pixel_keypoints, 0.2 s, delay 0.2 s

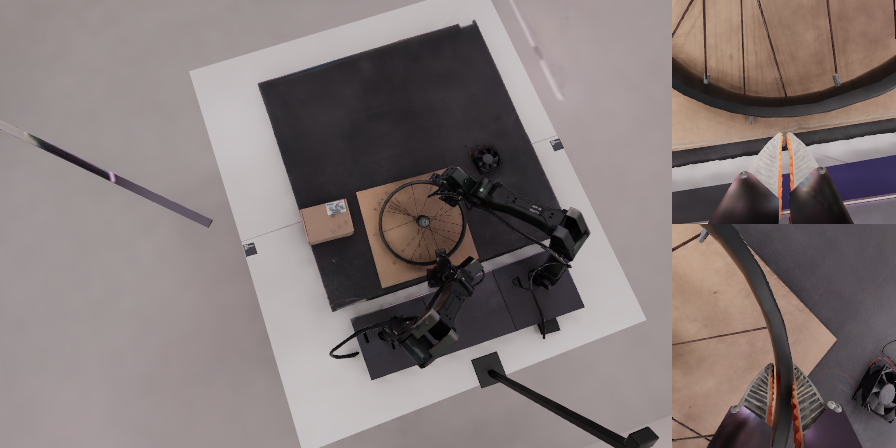R 391 -130 1242, -13 -20 97, 51 -85 -10, 14. L 355 170 1240, -6 -9 99, 99 -11 5, 5. Camera 1303, 0 -19 -98

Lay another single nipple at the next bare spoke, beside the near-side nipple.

R623452499605450499609442500 L618588499609566495605568497
